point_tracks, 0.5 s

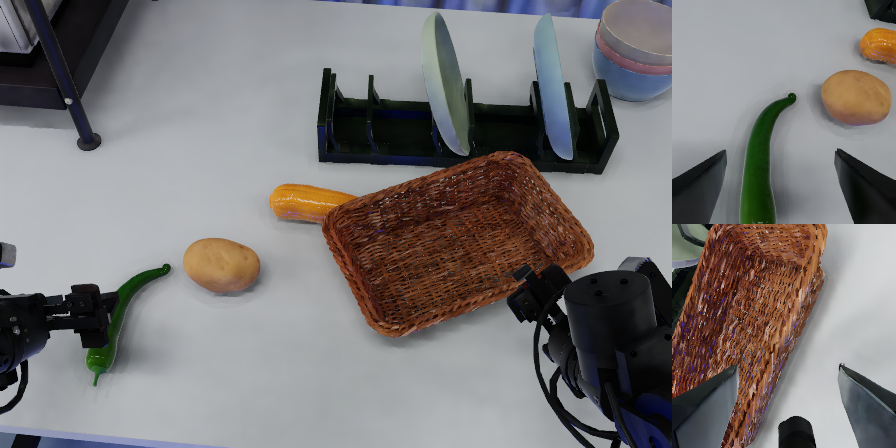R 213 91 694, -7 -21 98, 60 77 21, 60. L -266 83 708, 29 -17 94, 95 -9 -31, 67. Camera 711, -1 -60 -80
0: (593.8, 359.3, 0.577)
1: (521.3, 283.0, 0.686)
2: (563.0, 340.6, 0.703)
10: (-3.7, 340.1, 0.595)
11: (118.6, 300.1, 0.695)
12: (49.4, 304.5, 0.722)

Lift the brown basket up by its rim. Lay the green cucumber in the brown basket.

0: (552.4, 291.1, 0.591)
1: (492.8, 273.8, 0.712)
2: (514.6, 327.9, 0.704)
10: (6.0, 305.5, 0.603)
11: (107.1, 324.9, 0.711)
12: (45.0, 319.8, 0.724)
